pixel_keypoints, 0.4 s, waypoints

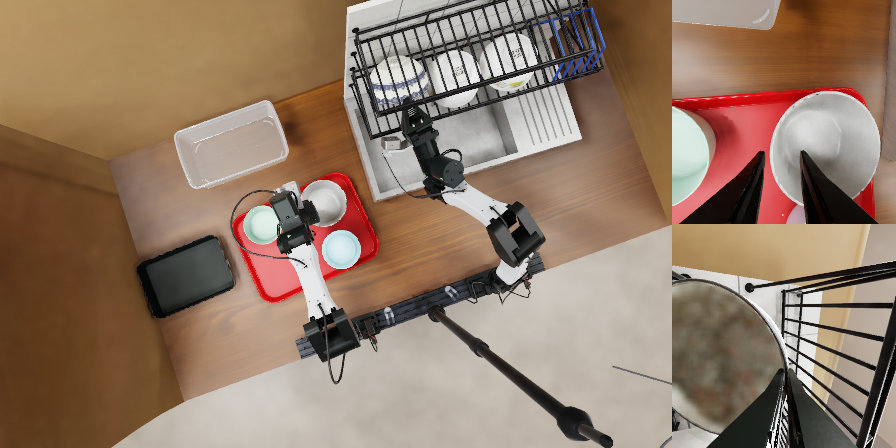R 169 -287 963, -44 -77 -46, 14 45 -88, 5. L -101 -49 1203, 2 -38 92, 93 -32 -15, 31. Camera 1306, -1 -5 -100

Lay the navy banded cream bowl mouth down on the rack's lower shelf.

R590399513571335517573337523 L462498500475470499457480501
